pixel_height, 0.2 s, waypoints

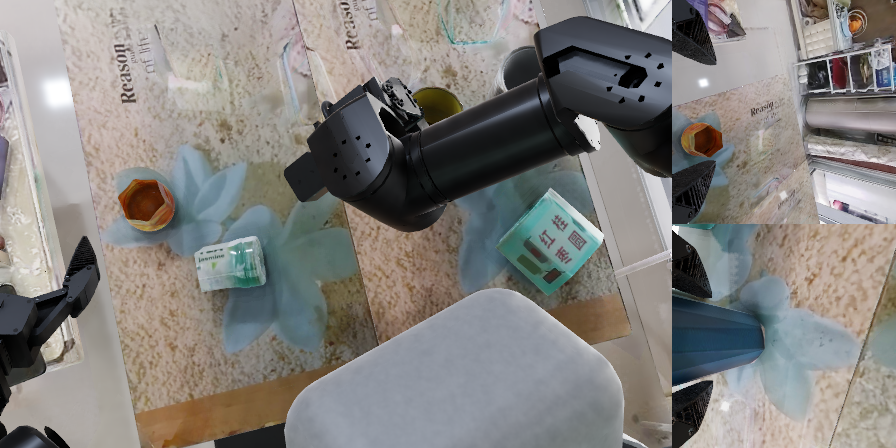R 125 1052 318, 39 89 24, -53 0 85, 81. L -317 880 155, 9 57 82, 99 -1 -11, 92. Camera 1103, 0 98 18, 100 0 0

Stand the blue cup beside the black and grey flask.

R429127063500500500511 L067235201495525505500
